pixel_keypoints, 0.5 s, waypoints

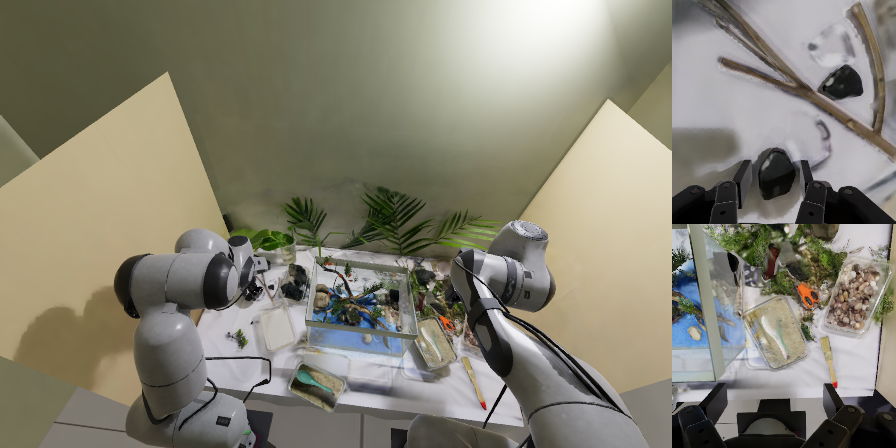R 382 250 818, -3 68 73, 99 12 -7, 88. L -371 310 1194, -8 73 68, 91 34 -25, 47. Camera 1109, 3 -68 -73

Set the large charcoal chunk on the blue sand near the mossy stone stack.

R645595500608622500649630500 L411582501417608507414605497
